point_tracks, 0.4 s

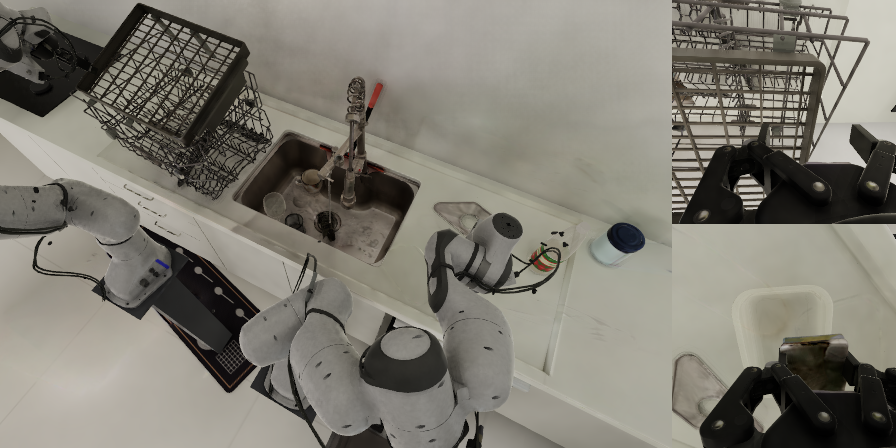R 352 142 1114, -6 41 91, -97 19 -15, 61. L -764 -477 1128, 22 6 97, -88 -41 22, 89. Camera 1370, 0 -51 -86
0: (468.4, 258.4, 1.004)
1: (465.3, 268.6, 1.120)
2: (440.5, 274.1, 1.108)
10: (46.7, 46.8, 1.011)
11: (72.2, 61.8, 1.140)
12: (98.5, 73.2, 1.116)

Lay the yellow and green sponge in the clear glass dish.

0: (474.1, 259.3, 1.019)
1: (466.2, 268.3, 1.133)
2: (453.4, 271.5, 1.128)
